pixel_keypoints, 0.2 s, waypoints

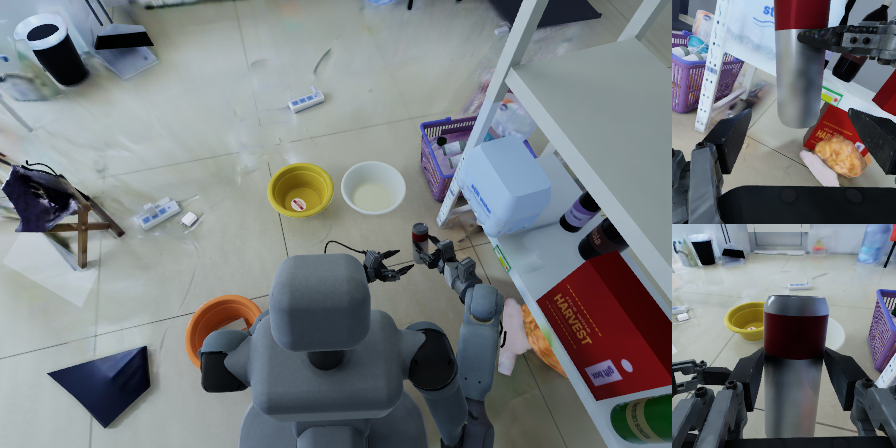R 275 50 1307, -42 -54 73, 89 -40 22, 52. L 228 112 1335, 90 -36 26, 41 49 -77, 84. Camera 1618, -1 -50 -86

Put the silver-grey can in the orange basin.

R607556500580525503589519496 L538572500579565497561537502
